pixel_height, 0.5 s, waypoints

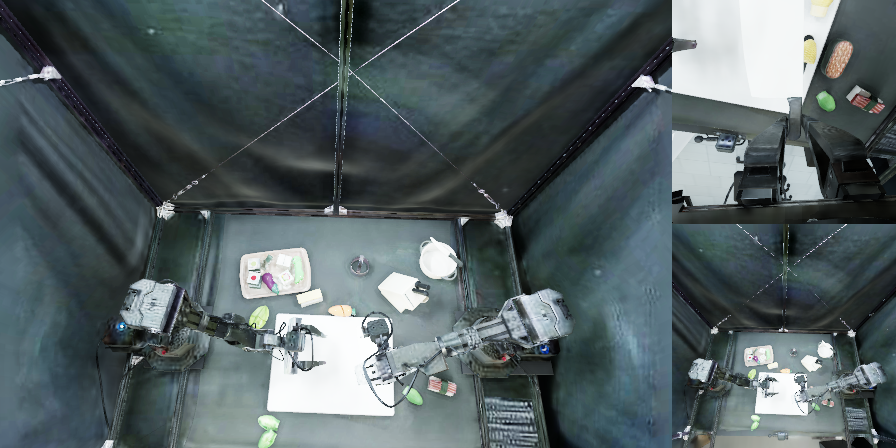R 150 1075 79, 0 100 0, 97 0 24, 14. L -5 1180 153, 91 41 -6, 6 1 100, 64. Camera 1252, 3 91 42, 100 -3 0

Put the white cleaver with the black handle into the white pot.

R422323243500481498493 L323349073500500500500
